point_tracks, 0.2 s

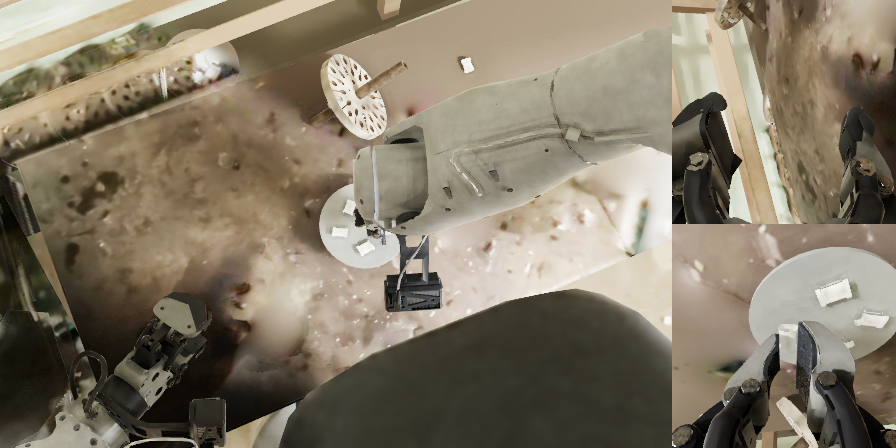R 70 1 931, -1 19 98, -100 7 -2, 11. L -171 120 847, 55 -62 55, -9 61 78, 74. Camera 981, 0 -19 -98
0: (395.9, 205.5, 0.813)
1: (399.3, 224.2, 0.931)
2: (376.5, 225.9, 0.931)
10: (124.6, 397.4, 0.781)
11: (198.0, 340.9, 0.884)
12: (192.8, 302.1, 0.810)

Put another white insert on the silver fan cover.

0: (395.4, 207.7, 0.827)
1: (395.1, 226.3, 0.945)
2: (380.5, 227.4, 0.945)
10: (124.6, 397.4, 0.781)
11: (198.0, 341.0, 0.884)
12: (192.8, 302.1, 0.810)
